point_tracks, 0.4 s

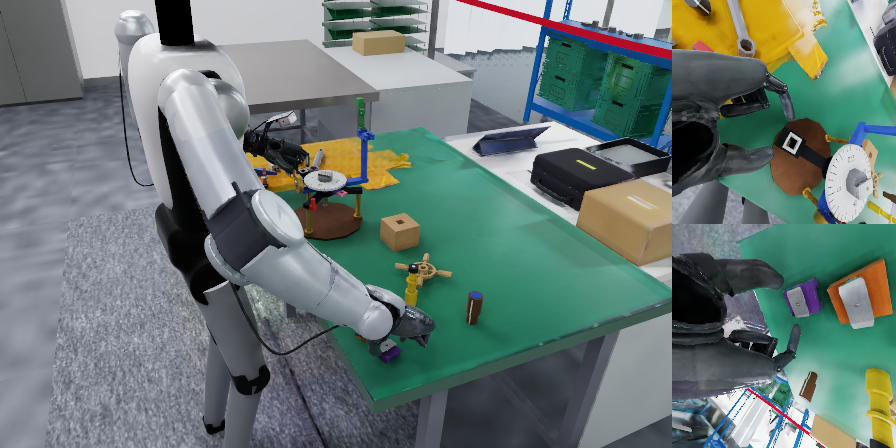R 110 233 1056, 0 86 51, 79 -31 53, 51, tips 80 126 74, 42 145 147, 26 99 68, 2 107 72, -20 113 68. L -109 -173 1587, 50 70 -51, -85 27 -46, 42, tips 54 -121 96, 5 -139 151, -8 -97 68, -29 -99 69, -49 -97 67. Camera 768, 0 -86 -51
0: (395.5, 294.4, 0.995)
1: (378.6, 351.2, 1.037)
2: (405.3, 335.5, 1.075)
3: (0.080, 0.126, 0.074)
4: (0.042, 0.145, 0.147)
5: (0.026, 0.099, 0.068)
6: (0.002, 0.107, 0.072)
7: (-0.020, 0.113, 0.068)
10: (280.4, 139.7, 1.648)
11: (289.4, 167.5, 1.573)
12: (308.0, 162.8, 1.602)
13: (0.054, -0.121, 0.096)
14: (0.005, -0.139, 0.151)
15: (-0.008, -0.097, 0.068)
16: (-0.029, -0.099, 0.069)
17: (-0.049, -0.097, 0.067)

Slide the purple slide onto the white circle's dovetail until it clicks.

0: (394.5, 299.7, 1.004)
1: (378.3, 355.6, 1.047)
2: (403.7, 340.5, 1.083)
4: (0.041, 0.144, 0.147)
6: (0.002, 0.107, 0.071)
10: (282.9, 143.3, 1.640)
11: (292.3, 171.4, 1.565)
12: (310.3, 166.8, 1.593)
